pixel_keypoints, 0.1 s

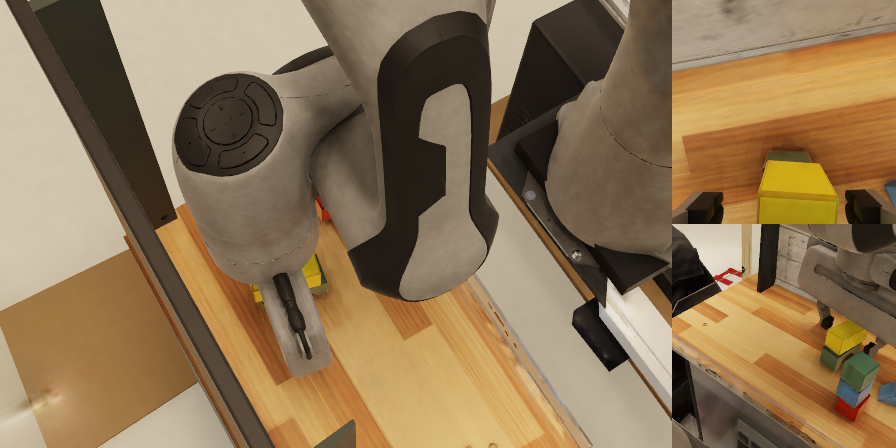R -50 50 864, 5 39 92, -35 -85 39, 68. Camera 851, 0 -41 -91

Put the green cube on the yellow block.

R425418406457592418418434422
